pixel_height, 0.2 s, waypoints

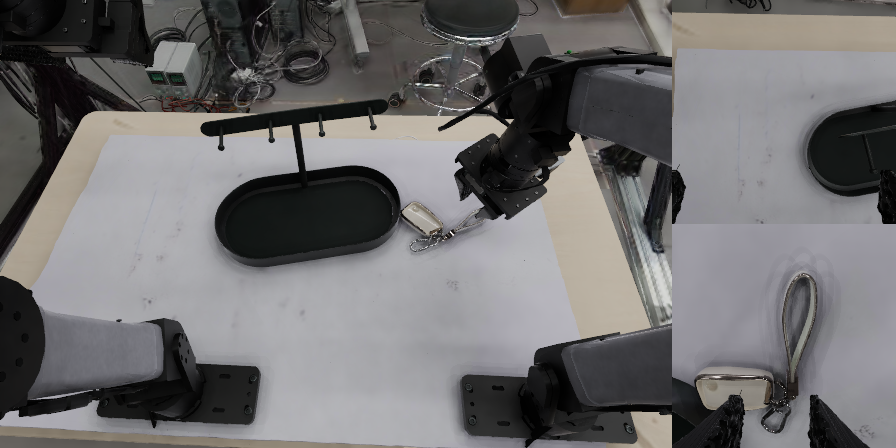R 188 483 331, -9 98 17, 56 19 -81, 33. L -248 252 364, 2 87 49, 100 1 -4, 94. Camera 561, -2 85 53, 100 3 0

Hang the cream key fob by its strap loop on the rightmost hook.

R473208073497501501499
